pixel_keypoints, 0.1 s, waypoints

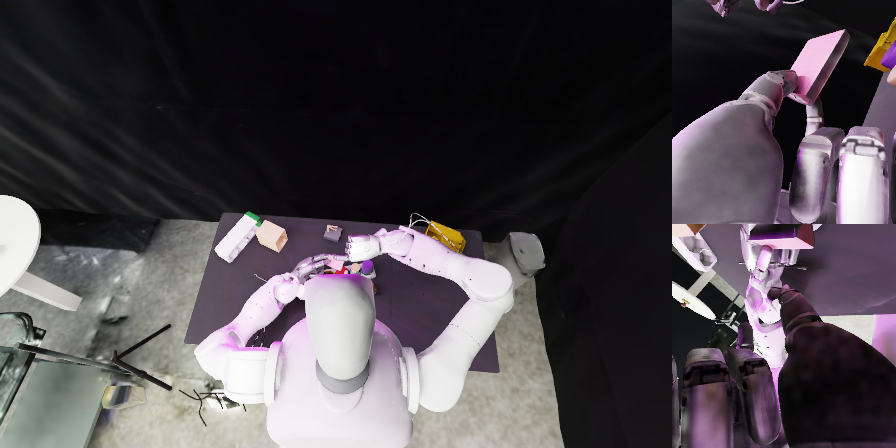R 18 113 1215, -61 15 78, 79 20 58, 34, tips -46 -74 199, -44 -117 199, -25 -78 97, -4 -80 91, 14 -84 82. L -22 138 1321, 89 -27 -36, 32 -18 93, 19, tips -41 88 191, -41 117 192, -22 83 95, -3 85 90, 15 90 78. Camera 1357, -1 -50 -87

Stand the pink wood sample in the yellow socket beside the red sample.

R528544500498545497512549502t500499500i500501500r500500500l500500500 L471550483500552484499556498t500500500
